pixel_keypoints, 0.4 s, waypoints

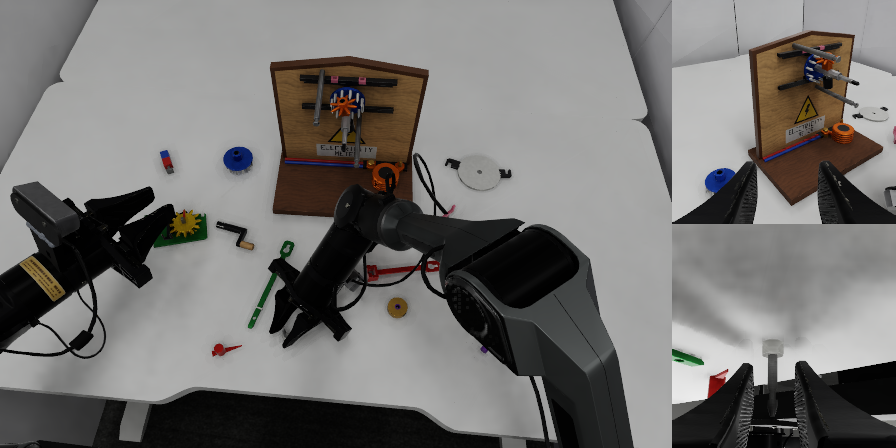R -73 156 691, -51 77 37, 69 63 -37, 20. L -217 -21 571, 62 -57 53, 78 54 -32, 31. Camera 702, 0 -50 -87

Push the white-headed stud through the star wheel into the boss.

R499554486447631489467664486 L226566501335491498305455501
